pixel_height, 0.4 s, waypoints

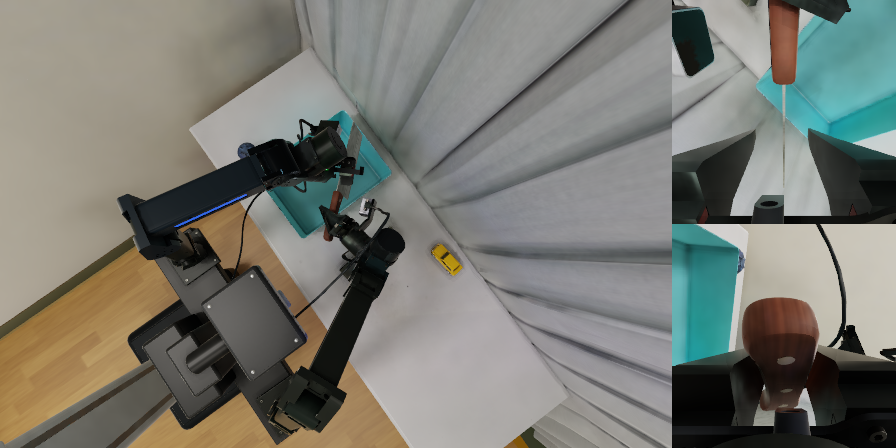R -28 745 98, -69 21 69, -25 -97 4, 21. L 7 717 187, 41 89 17, -90 38 20, 48. Camera 1003, 0 100 9, 100 0 0

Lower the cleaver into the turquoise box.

R324211258500500500489 L344172264500501499452
